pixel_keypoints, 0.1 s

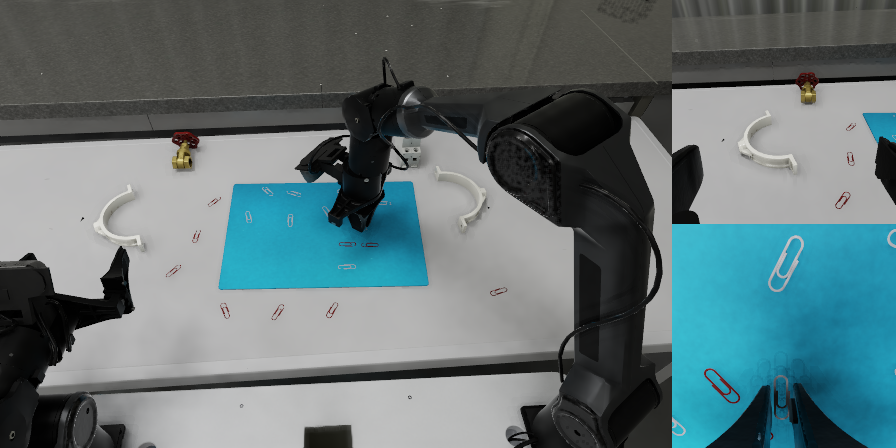R 39 -4 748, 2 66 75, 59 -62 52, 9. L -312 47 545, -8 -63 78, 100 -4 7, 100. Camera 596, 0 -64 -76

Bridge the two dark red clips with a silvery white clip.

R526414462521503470527490466
